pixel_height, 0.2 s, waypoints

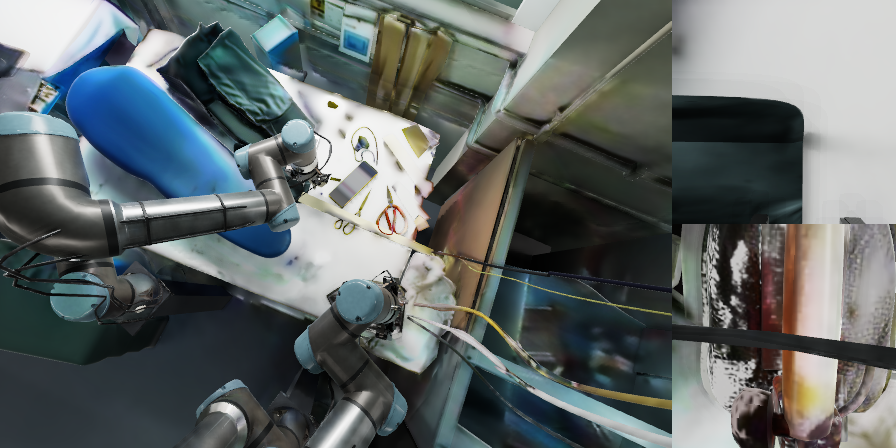R 150 834 -24, 37 93 -7, 18 0 98, 88. L -90 950 367, 0 100 0, 96 0 -30, 36. Camera 984, 0 97 24, 100 0 0

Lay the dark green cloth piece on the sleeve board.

R395309150500500500500 L309184028501500500500
